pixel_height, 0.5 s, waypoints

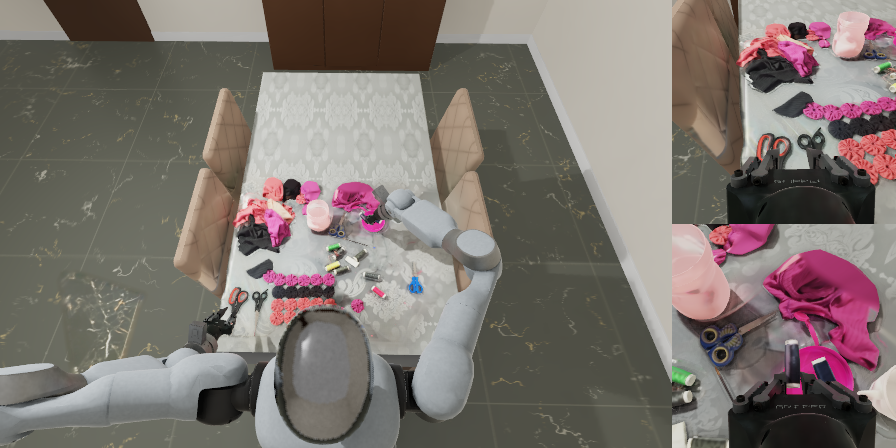R 126 1249 761, -29 90 34, 78 2 62, 18. L -354 1174 365, 14 67 73, 98 0 -18, 33. Camera 1306, 0 86 51, 100 0 0

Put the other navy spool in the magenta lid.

R375224028500459497482 L231310132500500500501
